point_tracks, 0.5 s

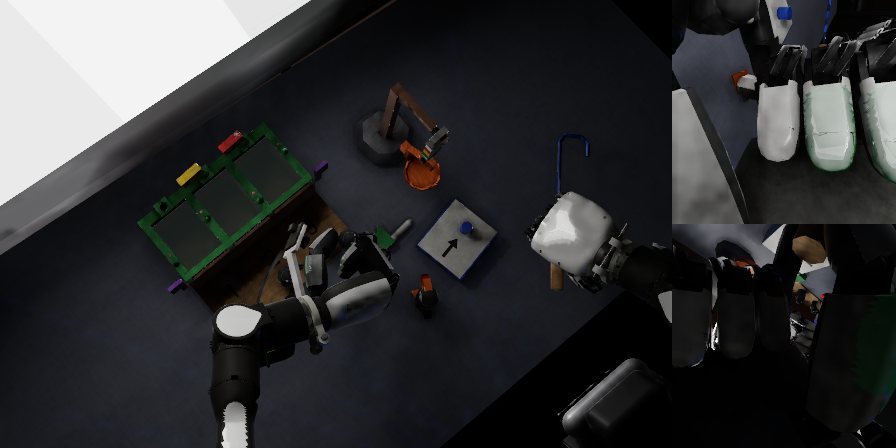R 318 45 1148, -17 40 90, 67 71 -19, 20, tips 30 95 69, 32 49 73, 19 75 5, 35 73 -7, 50 72 -24. L 18 20 1148, 5 -36 93, 100 4 -4, 28, tips 39 -105 66, 38 -51 69, 19 -76 8, 34 -74 -5, 46 -74 -24. Camera 1218, 0 -22 -97
0: (602.0, 221.7, 1.040)
1: (552.4, 246.0, 1.152)
2: (573.0, 266.3, 1.144)
3: (0.030, 0.095, 0.069)
4: (0.032, 0.049, 0.073)
5: (0.019, 0.075, 0.005)
6: (0.035, 0.073, -0.007)
7: (0.050, 0.072, -0.024)
10: (345.6, 274.2, 1.037)
11: (366.4, 238.9, 1.147)
12: (332.0, 237.5, 1.149)
13: (0.039, -0.105, 0.066)
14: (0.038, -0.051, 0.069)
15: (0.019, -0.076, 0.008)
16: (0.034, -0.074, -0.005)
17: (0.046, -0.074, -0.024)

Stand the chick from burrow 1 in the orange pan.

0: (602.0, 221.7, 1.040)
1: (557.5, 251.0, 1.150)
2: (567.8, 261.3, 1.146)
3: (0.030, 0.096, 0.068)
10: (388.1, 246.9, 1.033)
11: (398.5, 213.6, 1.143)
12: (384.3, 212.1, 1.144)
